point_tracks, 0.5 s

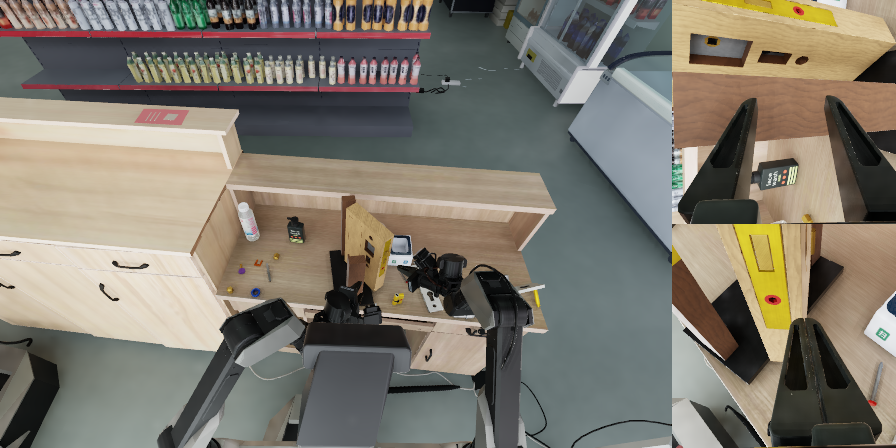R 205 140 967, -68 -24 70, 70 -49 51, 0. L 70 192 887, 51 -39 77, 9 91 40, 37. Camera 1013, 0 -65 -76
0: (434.7, 282.4, 0.884)
1: (398.7, 270.0, 0.962)
2: (402.5, 266.4, 0.972)
10: (339.4, 315.7, 0.794)
11: (360.6, 298.1, 0.898)
12: (359.3, 281.8, 0.875)

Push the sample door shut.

0: (434.7, 254.1, 0.917)
1: (395.6, 252.3, 0.974)
2: (397.7, 248.9, 0.988)
10: (322.4, 316.7, 0.832)
11: (341.6, 296.5, 0.939)
12: (334.3, 281.4, 0.921)
